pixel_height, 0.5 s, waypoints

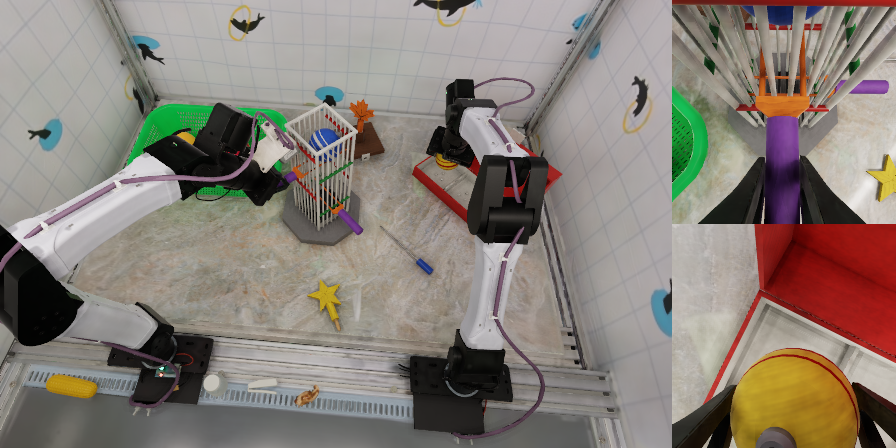R 309 748 663, 16 92 35, 91 -1 -41, 64. L -96 615 472, 50 76 42, 64 0 -77, 18. Camera 829, 2 85 52, 100 -2 0

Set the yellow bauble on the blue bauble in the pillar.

R448154092503497500498 L281183213501500499483
